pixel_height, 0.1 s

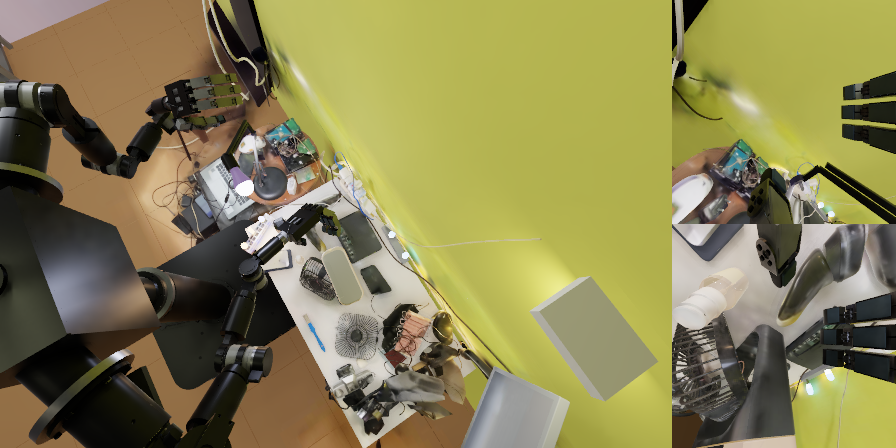R -91 1215 266, 33 77 -55, -93 16 -33, 72, tips -113 -54 138, -129 -137 136, -103 -155 138, -80 -175 130. L -386 982 670, 65 63 42, 54 -78 33, 114, tips -112 42 144, -161 174 130, -136 196 129, -109 216 121. Camera 1278, 0 97 26, 100 0 0

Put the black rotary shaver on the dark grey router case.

R313238062501500498499t500500500i500500500m499499500r500500500 L225108297t500500500i500500500m501499500
